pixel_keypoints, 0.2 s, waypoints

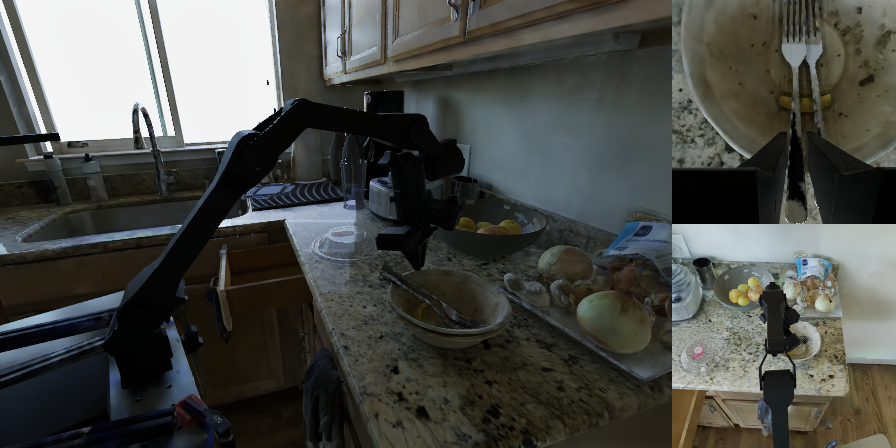R 154 73 607, 18 95 25, -58 31 -75, 12. Camera 397, -3 -93 -36

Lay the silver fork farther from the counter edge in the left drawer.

R576484509587568514579582503
